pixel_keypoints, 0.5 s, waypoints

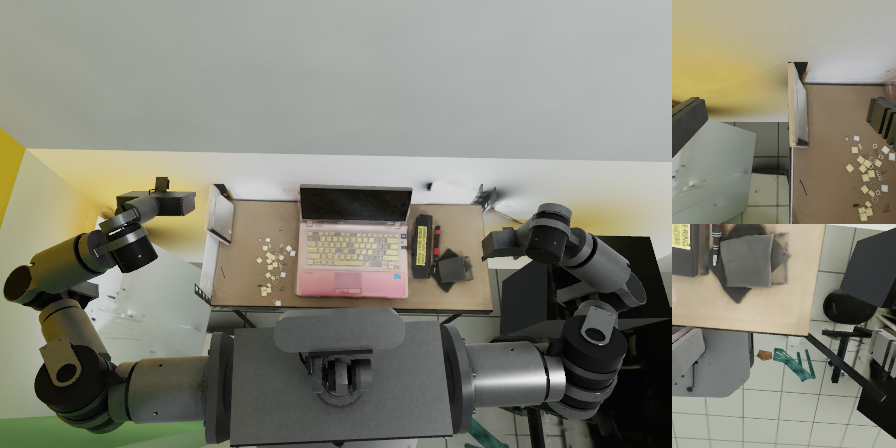R 428 86 1157, -2 36 93, 100 -5 4, 78. L -398 -73 1109, 3 -23 97, 100 1 -3, 78. Camera 1351, 1 -37 -93

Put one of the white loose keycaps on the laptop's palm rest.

R682527500 L390494548428500536396477549
